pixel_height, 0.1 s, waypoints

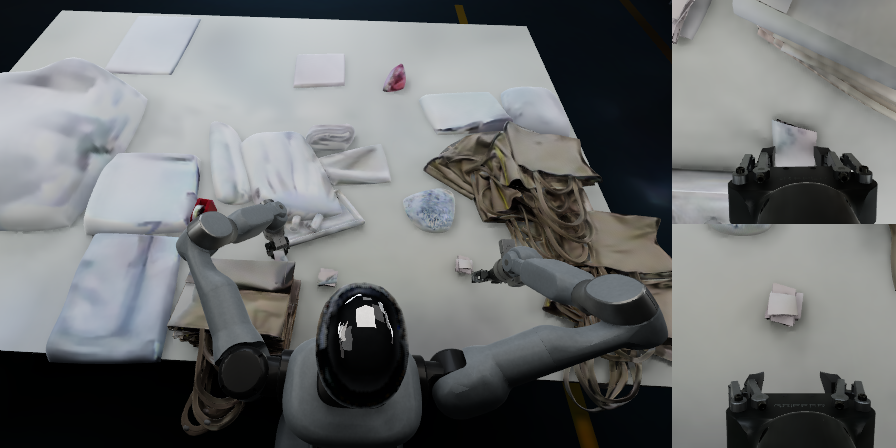R 543 1201 549, 2 97 25, 100 -1 -3, 68. L -209 1330 713, -1 100 0, -91 -1 -41, 46. Camera 1343, 1 84 55, 100 -2 0

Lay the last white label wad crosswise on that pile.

R482281142500499501501 L280257011500501500495
